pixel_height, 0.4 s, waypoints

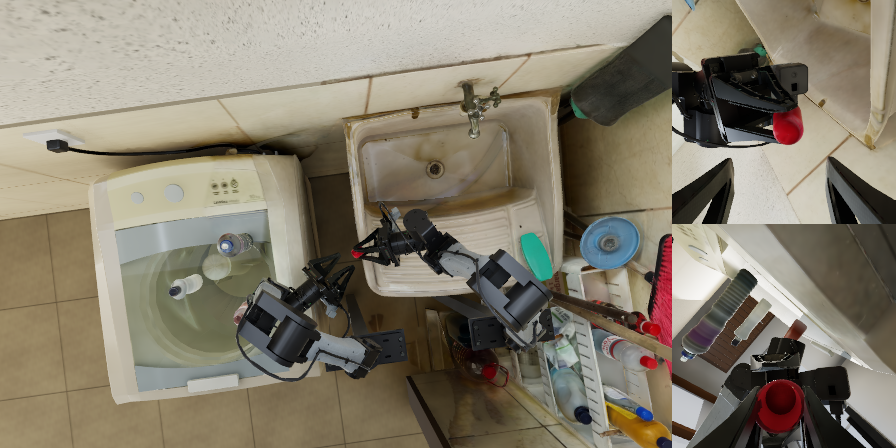R 68 1185 -26, -91 36 -19, 39 65 -65, 27. L 22 1168 -58, 76 15 63, -53 71 47, 61. Camera 1379, 0 100 4, 100 0 0

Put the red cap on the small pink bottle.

R360250198503500502473 L343264211500500500499
